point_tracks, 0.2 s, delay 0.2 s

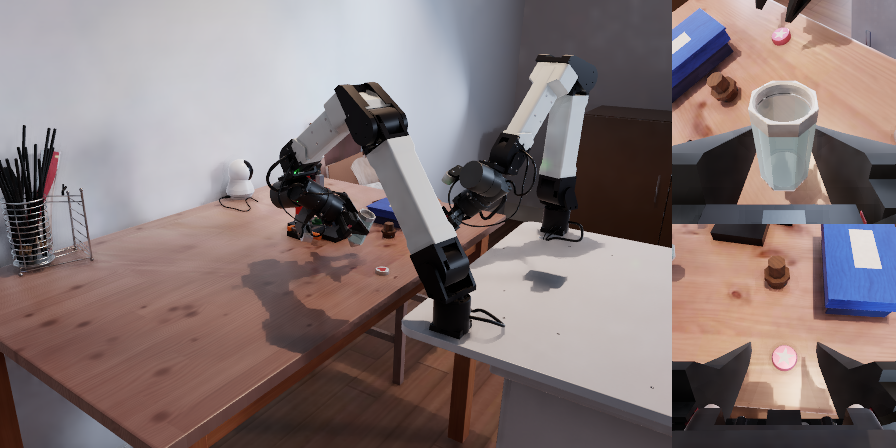R 242 6 1365, -62 51 60, 52 -30 80, 61. L 59 4 1291, 72 42 55, 25 59 -77, 37. Camera 502, 1 -94 -33
0: (477.3, 199.2, 1.294)
1: (431.8, 231.9, 1.333)
2: (445.0, 221.6, 1.397)
10: (323.3, 202.1, 1.224)
11: (366.1, 233.6, 1.269)
12: (358.9, 218.6, 1.313)

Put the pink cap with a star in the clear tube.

0: (477.0, 205.1, 1.298)
1: (430.7, 236.2, 1.337)
2: (444.2, 226.3, 1.402)
10: (323.4, 202.0, 1.224)
11: (363.8, 228.6, 1.283)
12: (361.2, 223.3, 1.298)
